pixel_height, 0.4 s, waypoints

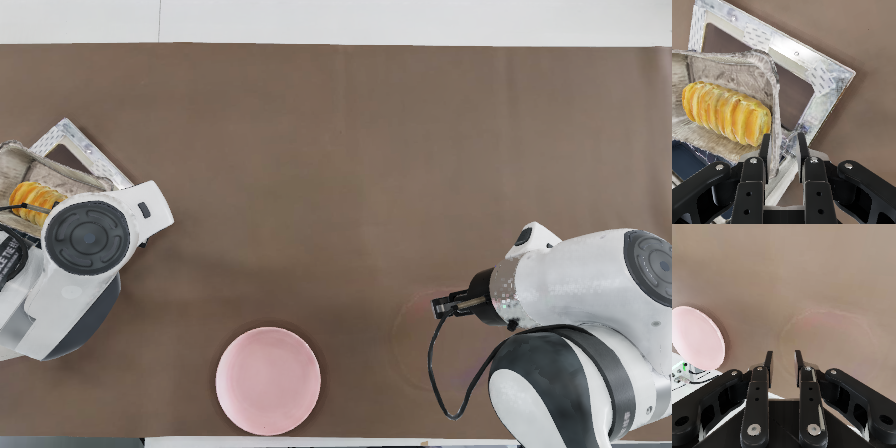R 169 689 -51, -30 94 -17, 93 33 16, 26. L -384 701 80, -45 88 13, 83 47 -29, 24. Camera 874, 0 99 11, 100 0 0

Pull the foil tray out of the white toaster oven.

R413325159503496511499 L101224170503500502501
